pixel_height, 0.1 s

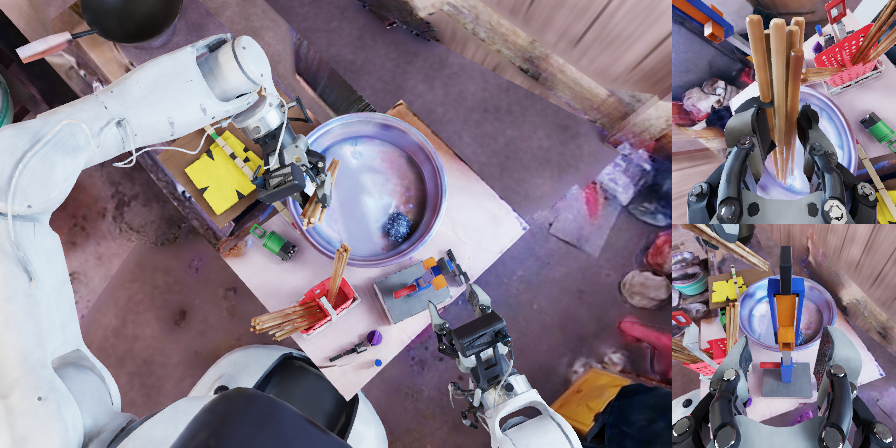R 179 851 81, -39 26 88, 91 0 40, 62. L -30 863 239, 51 57 -65, -85 46 -26, 22. Camera 1176, 0 97 23, 100 0 0

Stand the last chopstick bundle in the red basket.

R450297324500500500501 L312214323489493498478
